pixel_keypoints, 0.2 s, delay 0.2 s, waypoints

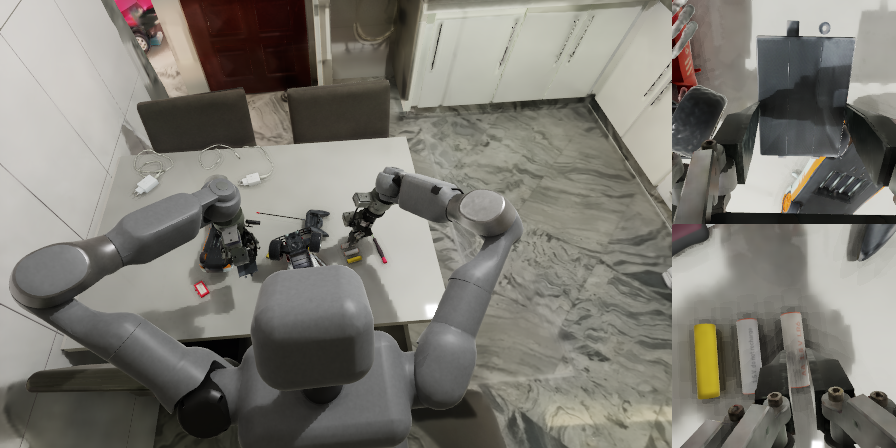R 48 65 1326, -39 61 69, -32 -79 52, 14. L -267 106 1132, 1 55 83, -95 27 -17, 55. Camera 1163, -1 -55 -84

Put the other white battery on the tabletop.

R529496500517536498512520502 L401522500404556503415551497
